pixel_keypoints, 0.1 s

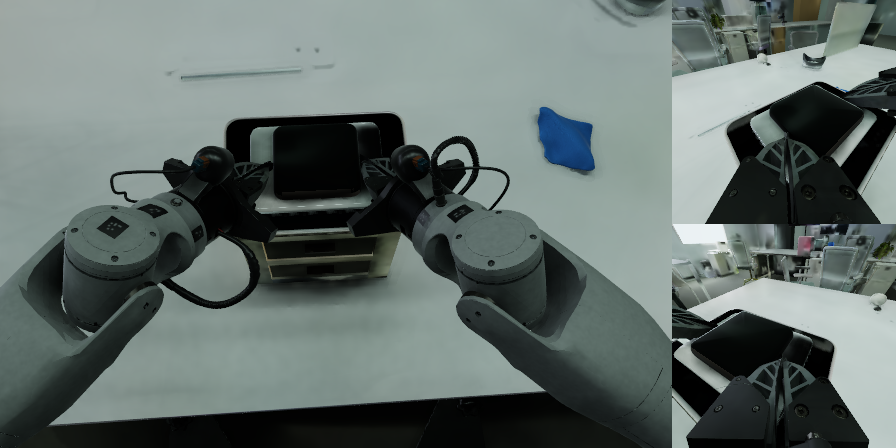R 37 -77 741, -44 -47 76, 85 -48 20, 0. L -87 -70 736, 46 -44 77, 83 52 -20, 0. Camera 879, 2 -38 -93

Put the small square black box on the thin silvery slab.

R580476497519417496533406496 L371476499441423498428411498
